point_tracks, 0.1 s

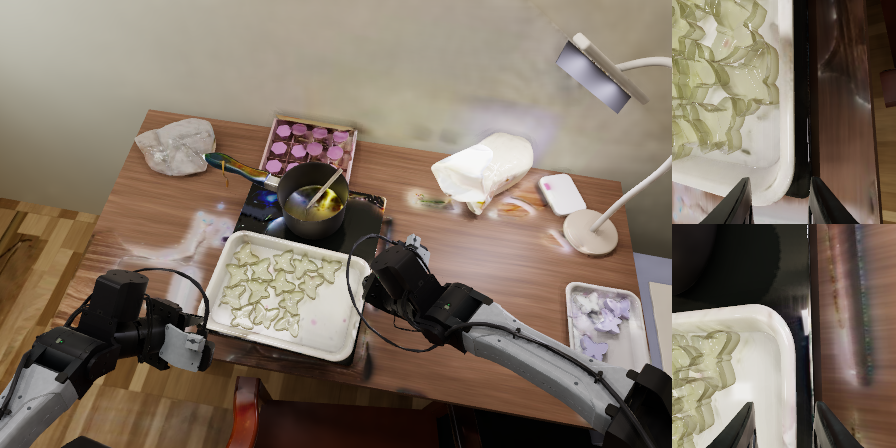R 71 114 846, -35 -7 94, 83 44 34, 31. L -246 183 797, 47 9 88, -22 97 2, 29. Camera 913, 2 -49 -87
0: (405.5, 299.1, 0.733)
1: (363.2, 279.3, 0.837)
2: (384.9, 290.0, 0.854)
10: (138.9, 336.3, 0.692)
11: (193.8, 340.9, 0.798)
12: (199.8, 313.9, 0.797)

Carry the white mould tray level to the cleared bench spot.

0: (400.6, 299.5, 0.748)
1: (359.7, 280.3, 0.852)
2: (381.5, 291.0, 0.869)
10: (148.4, 336.3, 0.706)
11: (201.4, 340.8, 0.811)
12: (206.9, 316.2, 0.811)
